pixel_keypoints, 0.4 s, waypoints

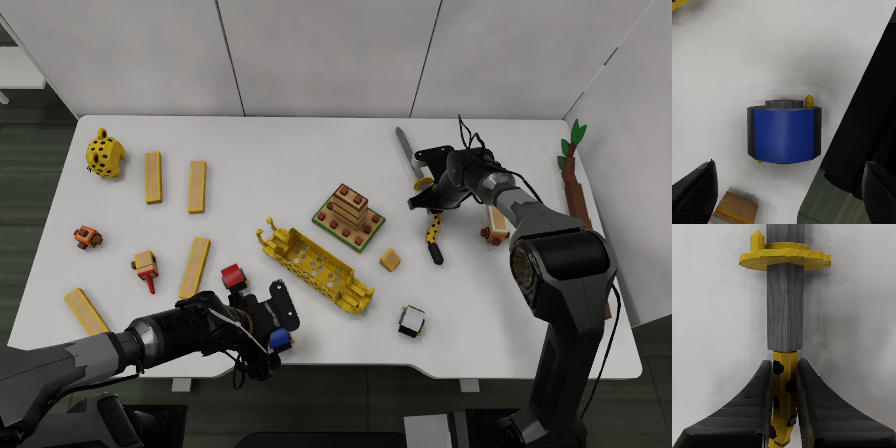R 209 -38 936, -7 27 96, 96 -23 13, 12. L -124 199 766, 18 34 92, 42 83 -38, 79. Camera 856, 2 -43 -90

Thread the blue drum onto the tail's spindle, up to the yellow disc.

R632443446606475454615472452 L403659500440709501421634499
